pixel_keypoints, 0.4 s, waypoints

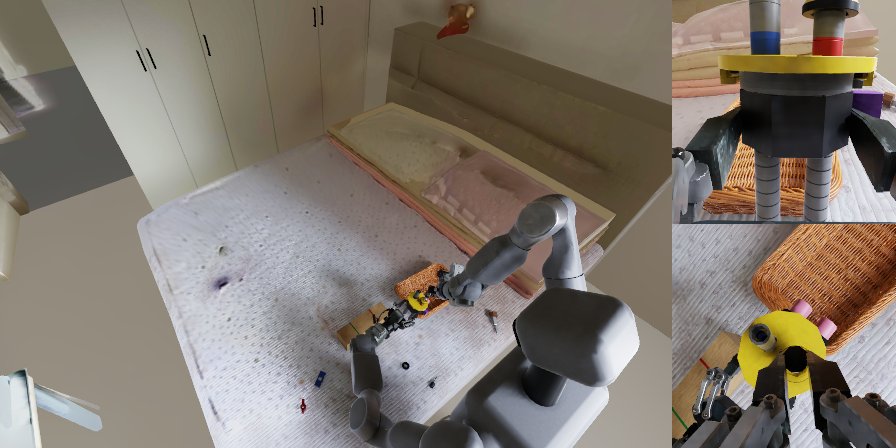R 374 285 1422, -16 27 95, 97 22 10, 16. L 332 349 1502, 78 -45 44, 62 65 -43, 64. Camera 1495, 0 -69 -73

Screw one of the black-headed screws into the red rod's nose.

R604601502589604502594606501 L558646500582630503572614497
